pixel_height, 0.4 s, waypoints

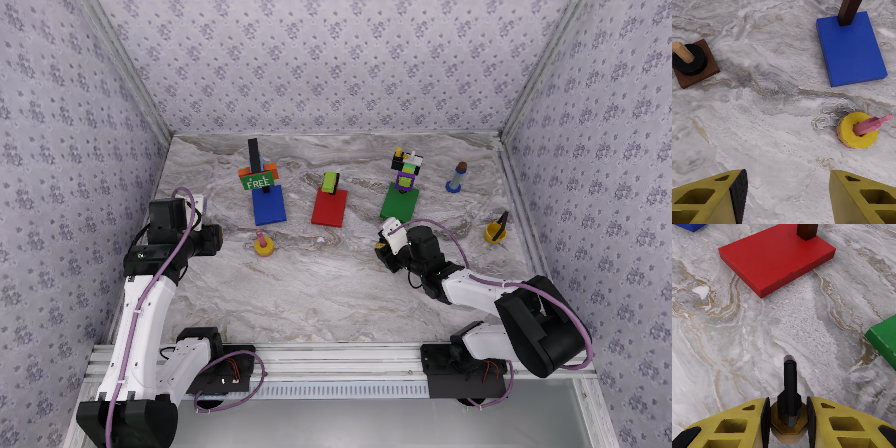R 119 887 457, -51 56 66, 76 -7 65, 17. L -314 757 417, -2 77 64, 100 0 3, 43. Camera 957, -1 86 50, 100 1 0

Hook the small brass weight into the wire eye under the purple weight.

R385230093510531503486 L204234199501499500499
